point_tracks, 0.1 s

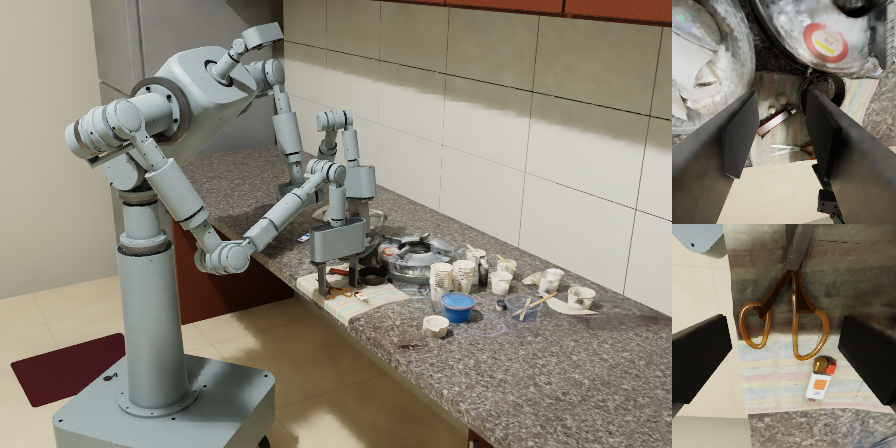R 5 164 1931, 0 94 34, 83 -19 53, 87. L 70 11 2063, 13 98 15, 55 6 -84, 37. Camera 845, 0 -94 -34
0: (337.9, 243.9, 1.890)
1: (320.9, 291.4, 1.903)
2: (354.7, 281.7, 1.959)
10: (355.7, 185.6, 2.044)
11: (366.9, 228.5, 2.039)
12: (355.1, 227.2, 2.087)

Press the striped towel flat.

0: (338.0, 246.4, 1.893)
1: (320.9, 293.9, 1.904)
2: (354.7, 284.2, 1.962)
10: (356.5, 185.7, 2.047)
11: (367.4, 228.6, 2.042)
12: (356.0, 227.3, 2.089)
